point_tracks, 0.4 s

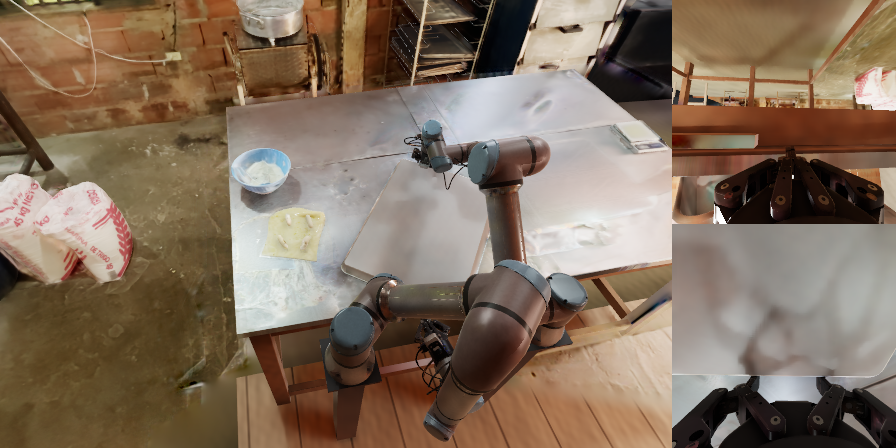R 419 -268 1730, 18 30 94, -91 -32 28, 88. L 296 318 1306, -28 -63 72, -96 22 -19, 1. Camera 1167, 0 -64 -76
0: (429.7, 152.4, 1.617)
1: (440.0, 168.3, 1.715)
2: (416.9, 161.7, 1.745)
10: (439.3, 347.2, 1.220)
11: (419.8, 317.6, 1.304)
12: (425.3, 316.0, 1.308)

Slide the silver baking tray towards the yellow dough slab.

0: (424.6, 155.6, 1.599)
1: (434.9, 171.0, 1.699)
2: (411.4, 164.9, 1.725)
10: (439.2, 347.1, 1.220)
11: (419.8, 317.5, 1.304)
12: (425.1, 316.0, 1.308)
